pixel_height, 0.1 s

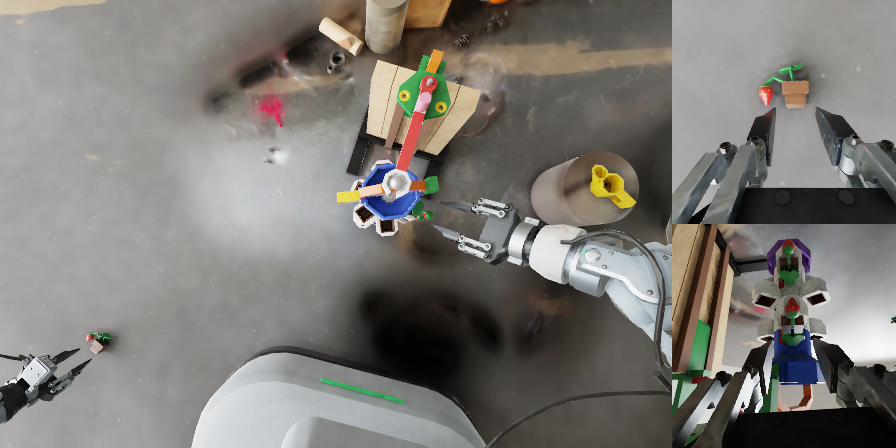R 144 654 57, -69 64 33, -41 3 -91, 40. L -649 909 -251, 22 94 27, 78 0 -63, 37. Camera 967, -5 100 7, 100 5 0

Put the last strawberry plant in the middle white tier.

R442216313500500500501 L087354044500498500499
